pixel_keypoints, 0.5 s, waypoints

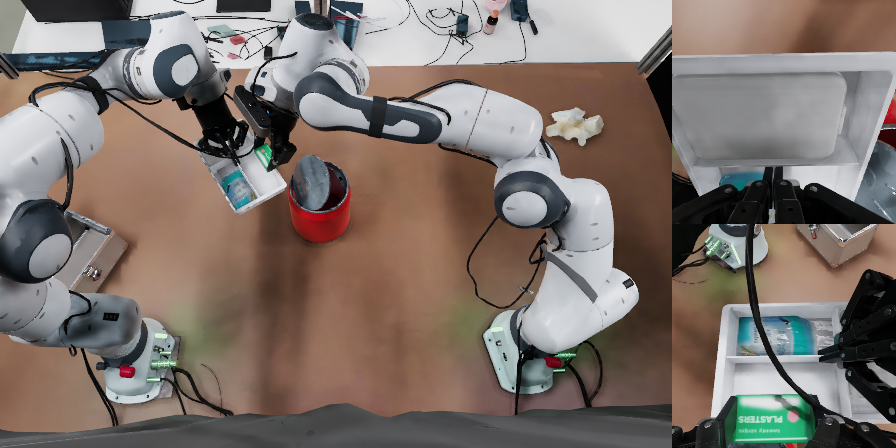R -168 -160 1016, -38 57 73, -55 -77 32, 61. L -252 -161 1071, 21 69 69, 84 -49 23, 3. Camera 1245, 1 -40 -92

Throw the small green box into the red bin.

R445342501440419499421380502 L381343500403402499397406501
